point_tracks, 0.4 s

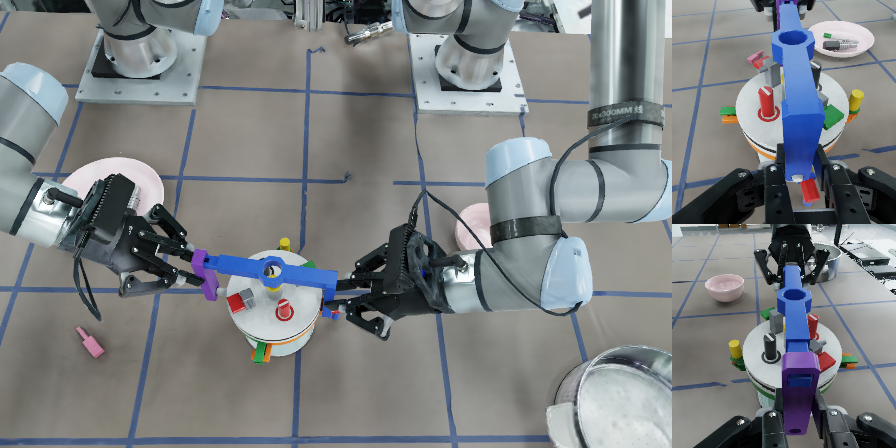R -195 65 680, 78 40 48, -11 85 -52, 26. L 1 102 694, -82 17 54, 16 -84 51, 27. Camera 801, 5 -50 -86
0: (110.9, 237.3, 0.621)
1: (201.1, 255.5, 0.691)
2: (192.6, 285.0, 0.668)
10: (412.6, 287.2, 0.629)
11: (339.1, 280.8, 0.706)
12: (333.8, 310.8, 0.682)

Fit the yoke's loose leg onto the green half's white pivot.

0: (117.0, 237.7, 0.623)
1: (204.3, 263.6, 0.686)
2: (200.7, 276.6, 0.676)
10: (412.8, 287.2, 0.629)
11: (337.7, 289.2, 0.699)
12: (335.4, 302.2, 0.689)
